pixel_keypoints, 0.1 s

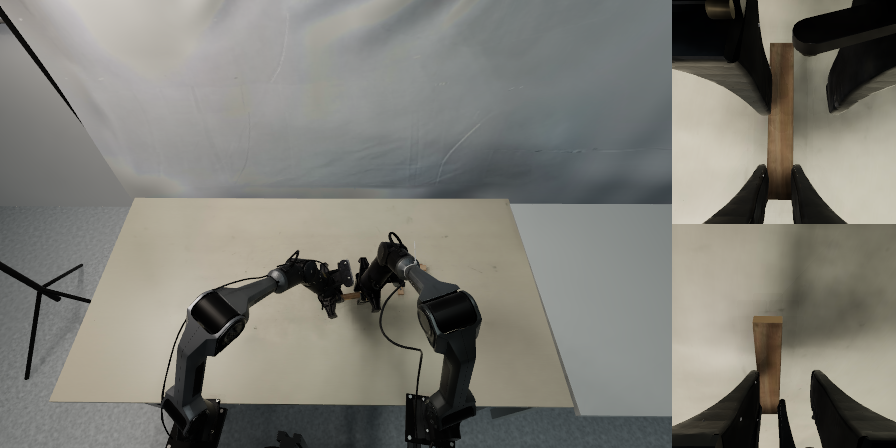R 71 210 1032, -32 61 72, 19 79 -58, 38. L 10 216 1043, 44 46 77, 17 80 -57, 17. Camera 1043, -1 -56 -83

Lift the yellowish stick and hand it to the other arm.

R537578518519591521523622517 L484587495504611500503601491
